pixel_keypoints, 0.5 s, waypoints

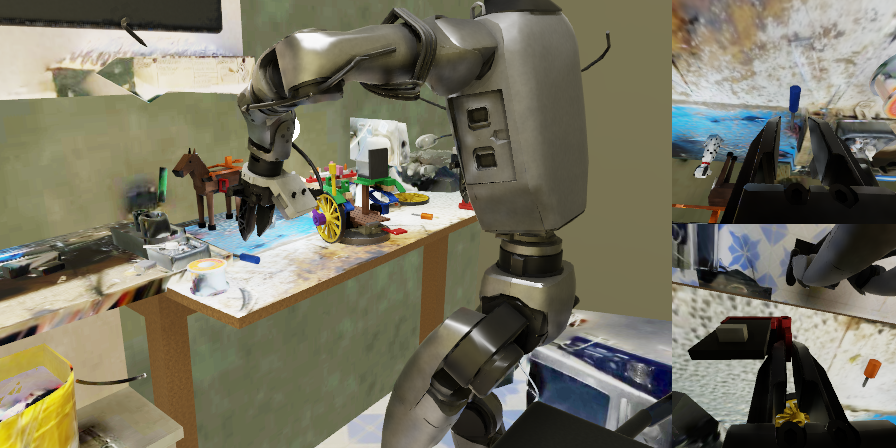R 273 -55 1134, 4 97 23, -52 21 -83, 5. L -125 12 826, -23 86 46, -61 24 -75, 25. Camera 302, 0 -96 -29

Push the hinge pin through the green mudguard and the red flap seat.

R632374500633460496630462501 L431406498406520495429508499
